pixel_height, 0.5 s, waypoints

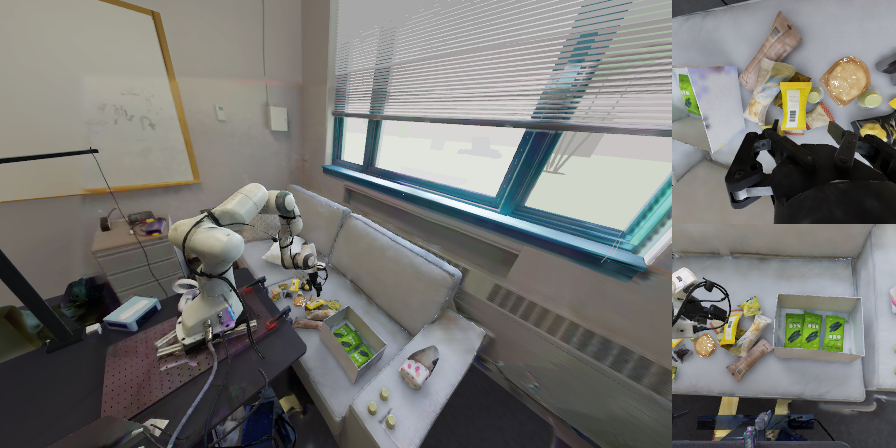R -74 974 930, 16 96 -22, -62 27 74, 82. Camera 1075, 3 45 89, 100 -6 0

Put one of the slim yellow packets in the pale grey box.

R317296086500501498500
